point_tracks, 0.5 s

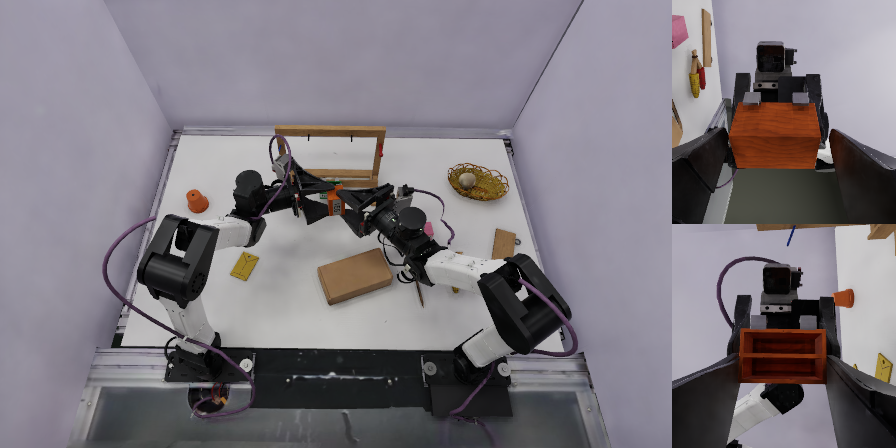R 21 -51 899, -65 -62 43, 1 57 82, 64. L -17 -63 907, 95 -26 16, -2 -57 -82, 86. Camera 974, 1 -50 -87
0: (380.2, 234.3, 0.847)
1: (344.9, 191.2, 0.864)
2: (344.5, 212.8, 0.933)
10: (280.2, 210.5, 0.888)
11: (328.2, 183.3, 0.863)
12: (329.6, 211.0, 0.951)

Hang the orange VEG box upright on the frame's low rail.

0: (385.4, 235.5, 0.843)
1: (348.8, 196.1, 0.873)
2: (351.4, 213.5, 0.931)
10: (262.2, 215.0, 0.879)
11: (311.4, 189.1, 0.857)
12: (312.3, 215.9, 0.947)
